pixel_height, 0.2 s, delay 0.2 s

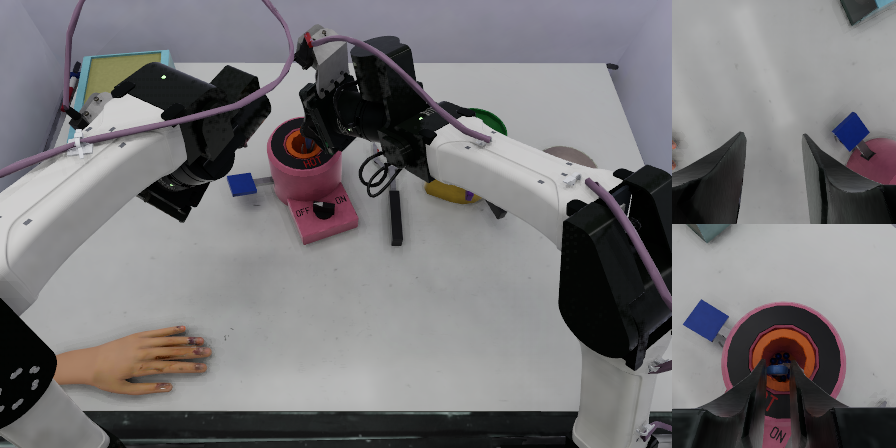R -38 558 500, -70 43 57, 63 0 78, 14. L -219 543 368, -62 70 35, 36 -14 92, 39. Camera 727, 0 86 51, 100 -1 0

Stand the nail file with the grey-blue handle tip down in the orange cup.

R308122170502501501520 L171191184500500500501
